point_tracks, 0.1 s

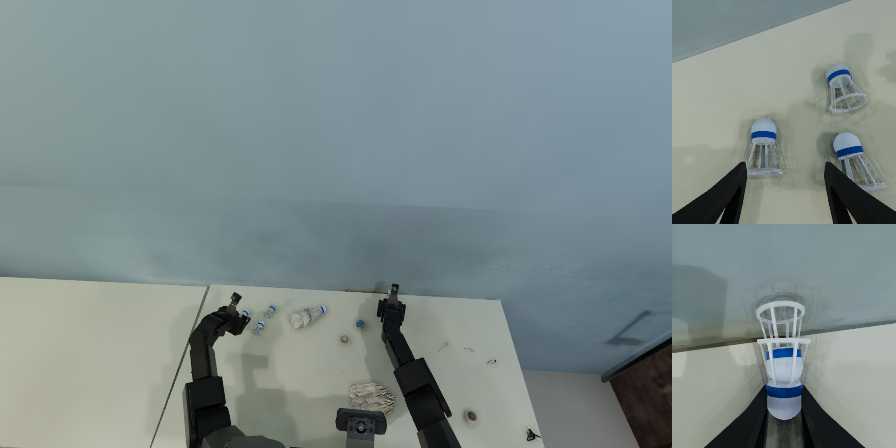R 220 319 1398, 14 -9 99, 98 15 -13, 21. L -352 349 1305, 31 8 95, 89 34 -32, 55. Camera 1257, 1 -68 -73
0: (391.3, 313.7, 1.280)
1: (385.8, 302.6, 1.401)
2: (396.0, 304.4, 1.396)
10: (222.2, 323.0, 1.191)
11: (250.1, 321.2, 1.293)
12: (234.1, 312.8, 1.317)

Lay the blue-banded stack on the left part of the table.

0: (390.5, 317.7, 1.274)
1: (387.2, 301.7, 1.390)
2: (394.9, 303.1, 1.386)
10: (227.0, 313.8, 1.157)
11: (255.6, 316.7, 1.255)
12: (240.6, 302.0, 1.283)
